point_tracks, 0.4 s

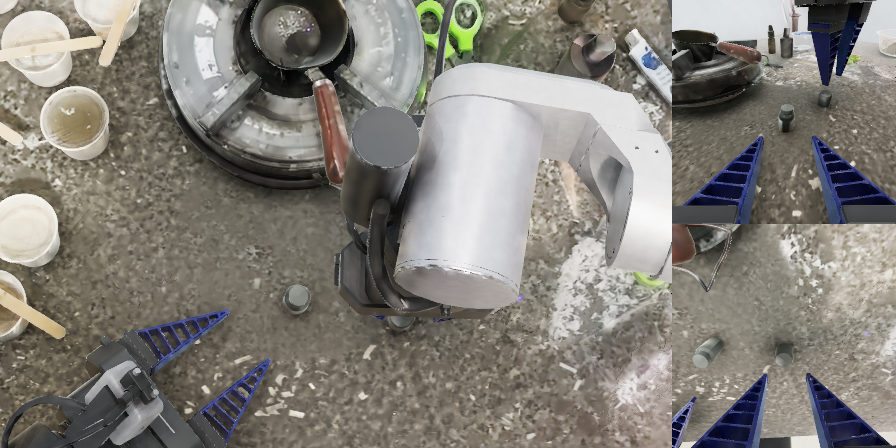R 60 69 830, -6 26 96, 100 4 6, 41. L -76 94 831, 73 -55 41, 65 75 -16, 50. Camera 870, 6 -26 -96
0: (434.5, 279.7, 0.715)
1: (372.6, 309.9, 0.829)
2: (449.3, 312.5, 0.832)
10: (116.7, 438.4, 0.782)
11: (267.9, 376.6, 0.826)
12: (212.1, 309.5, 0.837)

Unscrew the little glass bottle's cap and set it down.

0: (437.5, 270.7, 0.694)
1: (372.5, 301.9, 0.808)
2: (451.5, 304.6, 0.812)
10: (116.4, 438.5, 0.783)
11: (267.8, 376.9, 0.826)
12: (211.7, 309.3, 0.837)
